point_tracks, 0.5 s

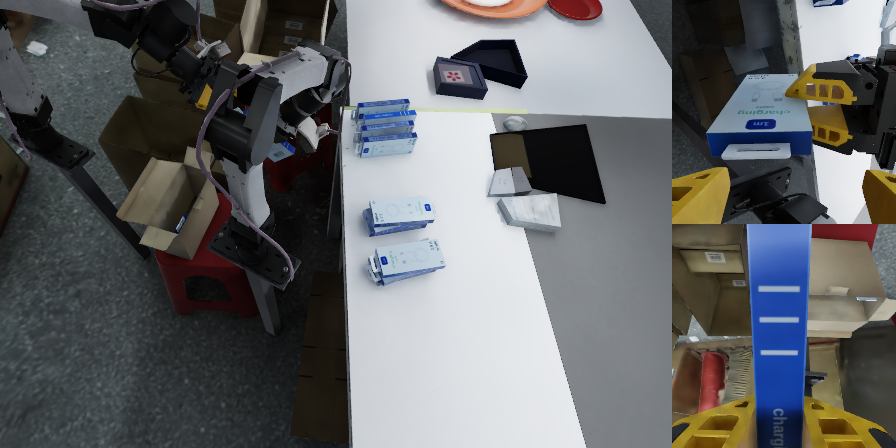R -156 -217 917, -66 27 70, -18 85 -49, 18. L -234 -271 855, 66 45 60, 73 -20 -65, 66. Camera 865, 7 -48 -87
0: (299.8, 106.3, 0.832)
1: (271.3, 125.1, 0.926)
2: (267.1, 137.0, 0.907)
10: (178.8, 60.1, 0.782)
11: (239.9, 90.6, 0.827)
12: (217.8, 106.9, 0.883)

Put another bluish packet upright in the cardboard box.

0: (300.0, 105.8, 0.833)
1: (271.4, 125.5, 0.925)
2: (267.8, 135.9, 0.909)
10: (186.8, 73.7, 0.809)
11: (244.6, 104.7, 0.856)
12: (221.3, 119.0, 0.910)
